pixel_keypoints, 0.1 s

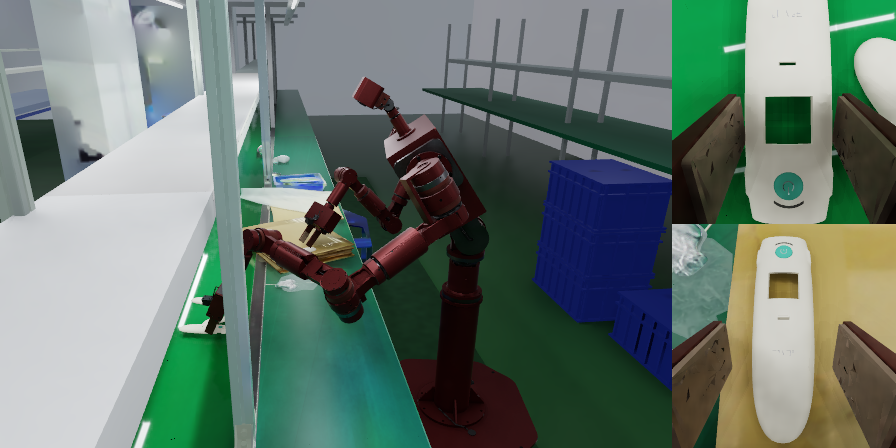R -107 61 1799, -55 83 -7, -53 -29 80, 45. L -343 280 1381, -42 85 33, 8 -33 94, 38. Base. Head 6 60. Camera 762, 0 -94 -34

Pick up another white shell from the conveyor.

R489480498475525495466516501 L393594498379643485376648511 B500500500 E500500
